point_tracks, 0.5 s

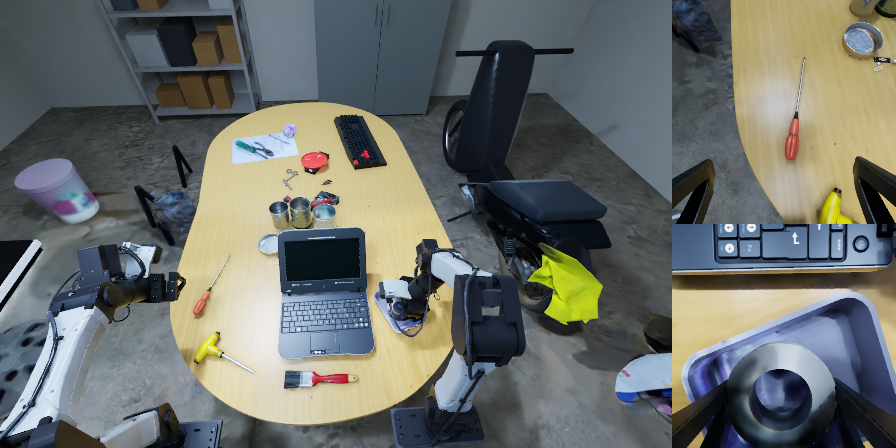R 187 245 891, -37 64 68, -7 -74 66, 68. L -440 146 768, 4 2 100, 100 0 -4, 97. Camera 873, 0 -67 -75
0: (422.4, 287.0, 0.810)
1: (402.8, 321.6, 0.862)
2: (396.5, 294.0, 0.920)
10: (128.5, 291.1, 0.649)
11: (185.3, 282.0, 0.766)
12: (140.1, 281.5, 0.771)

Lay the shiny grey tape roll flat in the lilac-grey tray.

0: (420.8, 290.0, 0.827)
1: (400.5, 317.6, 0.892)
2: (396.6, 301.4, 0.926)
10: (128.5, 291.2, 0.649)
11: (185.4, 282.0, 0.766)
12: (140.0, 281.6, 0.771)
